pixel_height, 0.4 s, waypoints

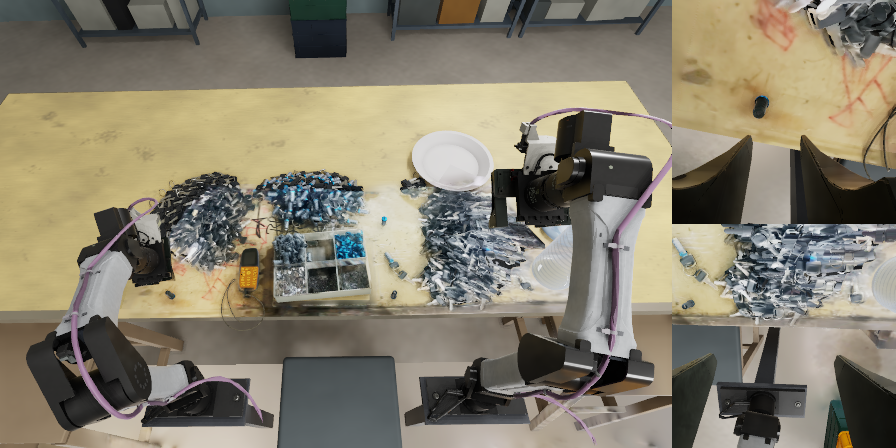R 335 579 364, -2 89 46, 100 1 2, 87. L -438 794 345, -10 92 38, 98 2 22, 35. Camera 895, -2 85 53, 100 2 0

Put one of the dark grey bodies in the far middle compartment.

L163285065498495501499
